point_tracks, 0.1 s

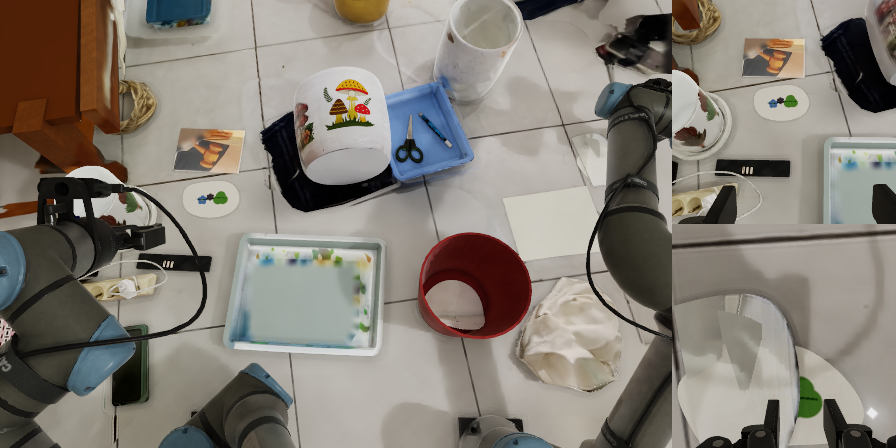R 757 -196 1169, 4 33 94, 99 -11 0, 32. L -335 8 736, 4 -15 99, 100 1 -4, 88. Camera 1117, -4 -33 -94
0: (654.2, 124.8, 1.055)
1: (615.1, 150.5, 1.169)
2: (634.9, 148.3, 1.169)
10: (90.5, 243.0, 0.618)
11: (165.0, 229.5, 0.734)
12: (101.1, 228.7, 0.738)

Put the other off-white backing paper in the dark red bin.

0: (647.3, 128.6, 1.077)
1: (609.8, 153.7, 1.190)
2: (628.9, 151.1, 1.190)
10: (90.5, 243.0, 0.618)
11: (165.1, 229.5, 0.734)
12: (101.1, 228.6, 0.738)
